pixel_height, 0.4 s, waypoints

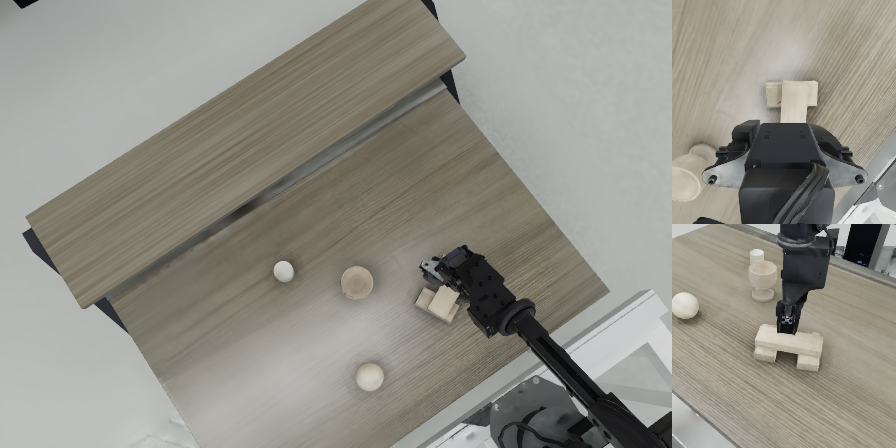R 161 870 79, 1 100 1, 88 0 -48, 48. Camera 934, 0 98 19, 100 0 0

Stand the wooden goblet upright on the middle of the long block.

R402279094500472500508
